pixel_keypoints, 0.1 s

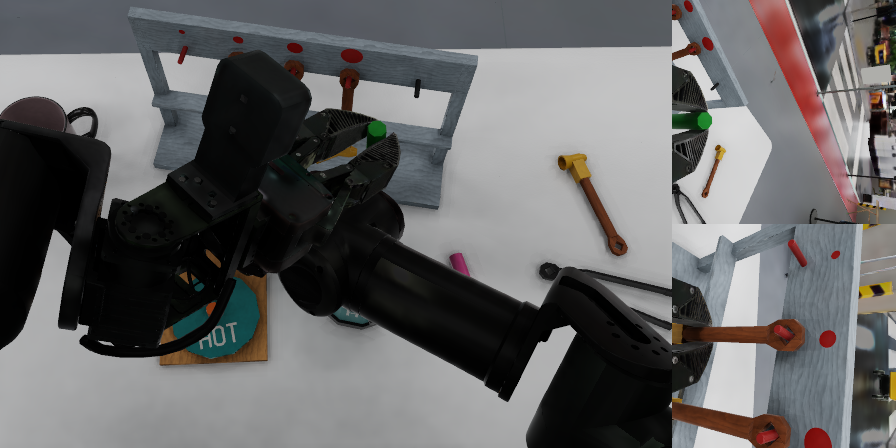R -117 -138 891, -15 -56 82, 99 -9 12, 13. L 34 -72 588, 59 -41 69, 73 63 -26, 15. Camera 865, 3 -41 -91

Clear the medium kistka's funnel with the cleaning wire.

R411406500387337499428334501 L448455500550385503533363497
